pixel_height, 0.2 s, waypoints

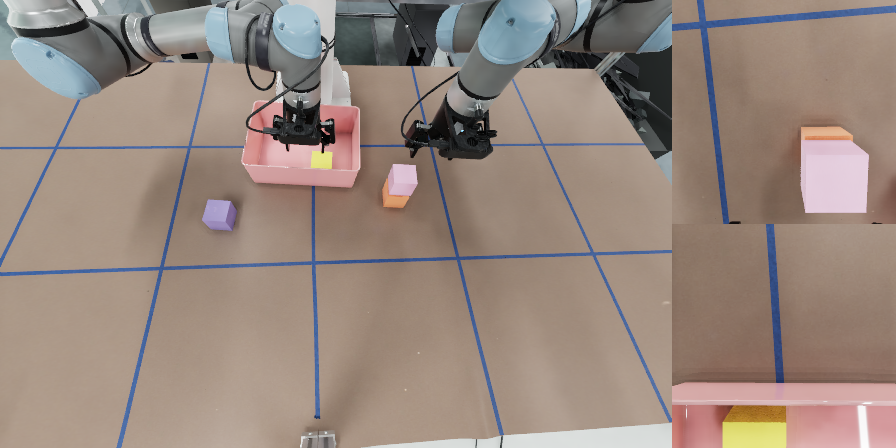R -53 566 471, -1 100 3, -100 -1 3, 88. L 248 500 410, 1 99 10, -100 0 3, 87. Camera 698, 4 91 41, 100 -5 0

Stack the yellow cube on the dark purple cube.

R322152077496500499500 L430156199501500500501
